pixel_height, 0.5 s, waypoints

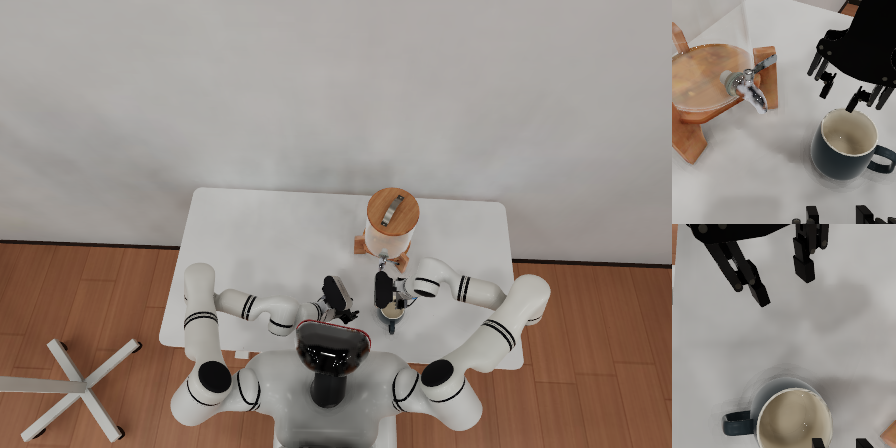R 167 1213 300, -9 99 14, 7 -13 99, 30. L 24 1202 261, 51 82 26, 44 0 -90, 36. Camera 1354, -2 91 41, 100 2 0

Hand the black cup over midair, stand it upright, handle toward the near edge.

R398295139500500500500 L351307152500500500501
